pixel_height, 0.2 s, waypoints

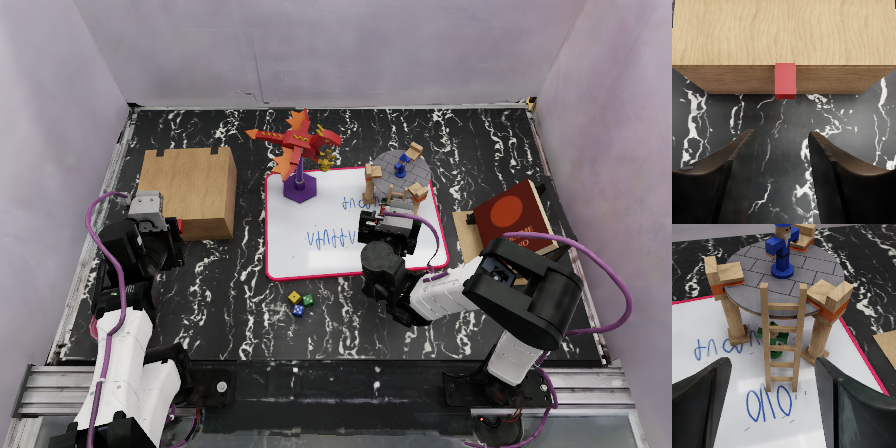R 119 796 488, 20 5 98, 98 -1 -20, 64. L -336 808 435, -5 50 86, 100 0 6, 41. Camera 930, 1 86 51, 100 -1 0

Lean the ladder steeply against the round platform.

R391223134499501501501 L169241121500500500501
